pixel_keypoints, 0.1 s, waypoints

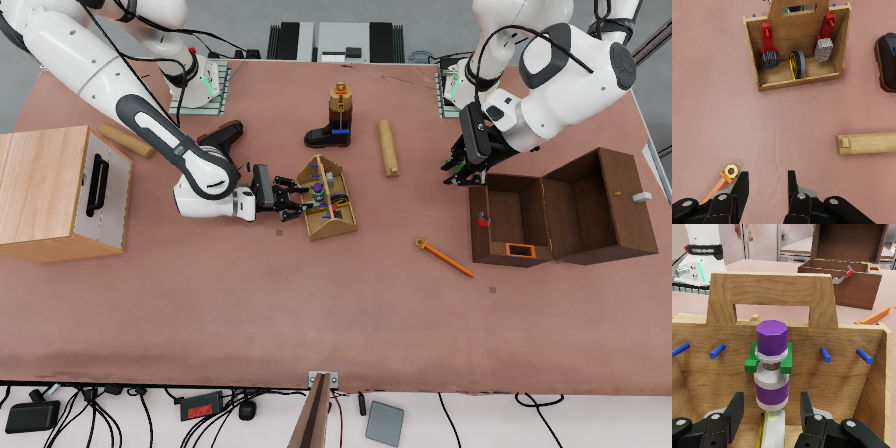R -86 -79 897, 88 -7 46, 24 91 -33, 52. L 278 -123 729, -41 31 86, -5 -95 31, 36. Camera 936, 0 -32 -95

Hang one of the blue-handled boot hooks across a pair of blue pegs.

R421461480459443483464479480 L626377522592382531584429516
